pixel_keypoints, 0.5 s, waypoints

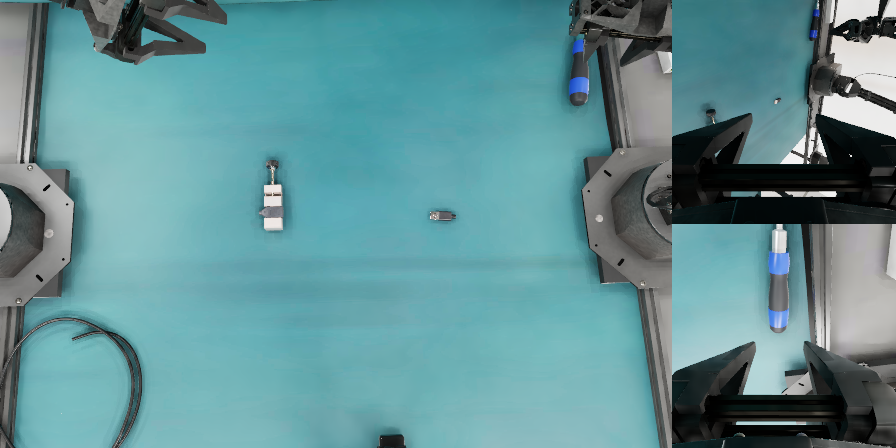R 373 -232 750, 0 27 96, 99 12 -4, 46. L -150 -218 608, 83 8 55, 56 -19 -81, 63. Camera 784, 0 -20 -98

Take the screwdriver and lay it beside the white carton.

R823150479745233483798242483 L252160500382180497354236503
